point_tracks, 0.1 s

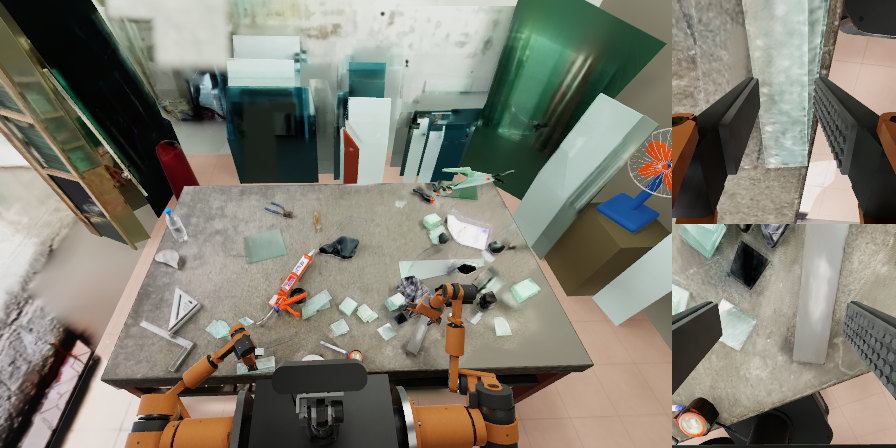R 351 400 1324, -7 54 84, 88 43 -20, 73. L -338 580 1309, 0 67 74, 14 74 -66, 35. Camera 1408, 0 -67 -74
0: (428.0, 310.1, 1.223)
1: (408.9, 313.5, 1.334)
2: (429.4, 324.1, 1.315)
10: (249.2, 352.6, 1.219)
11: (254.9, 369.9, 1.290)
12: (255.3, 356.3, 1.327)

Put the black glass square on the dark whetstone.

0: (421.4, 304.7, 1.278)
1: (404.6, 307.8, 1.391)
2: (422.3, 321.7, 1.361)
10: (249.1, 352.6, 1.219)
11: (254.9, 370.1, 1.290)
12: (255.2, 356.1, 1.327)
